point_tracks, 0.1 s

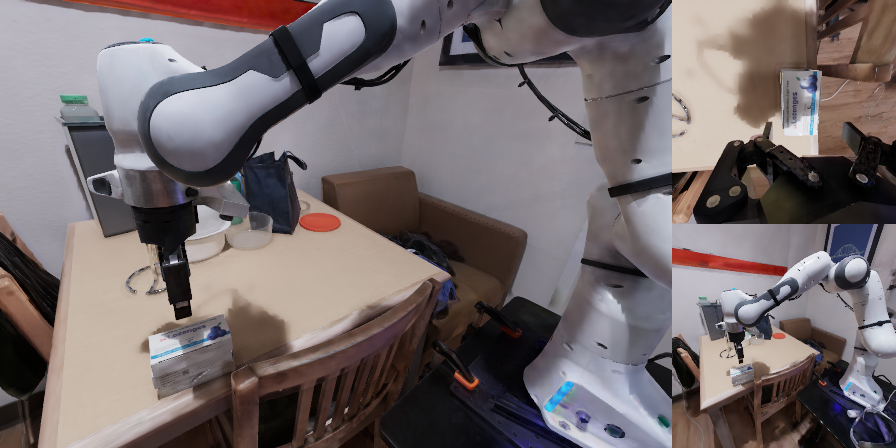R -243 118 473, -6 91 42, 51 39 -77, 87. Camera 481, 6 -91 -42
0: (168.1, 230.3, 0.423)
1: (177.7, 280.7, 0.515)
2: (185.3, 320.7, 0.432)

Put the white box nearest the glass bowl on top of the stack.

done
